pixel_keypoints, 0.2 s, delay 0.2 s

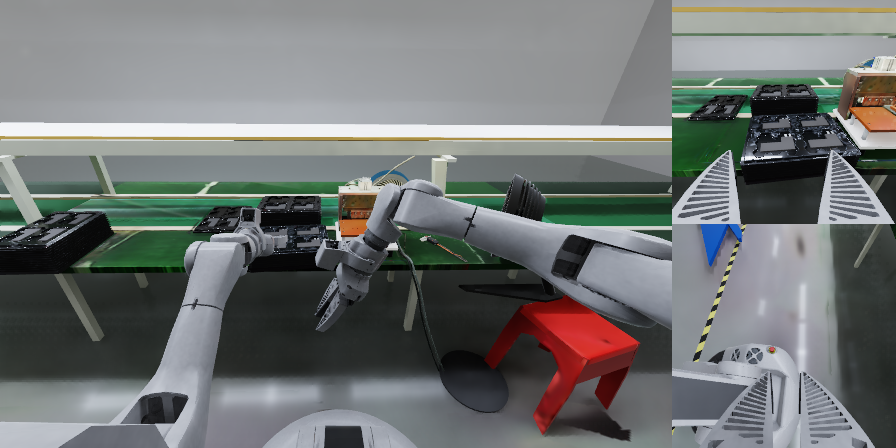R -35 233 663, -48 80 35, -12 -46 88, 36. L -227 46 878, -4 -4 100, 100 1 4, 119. Base. Camera 657, 1 -89 -46

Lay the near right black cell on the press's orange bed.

R510588500487657495485627505 B520503500
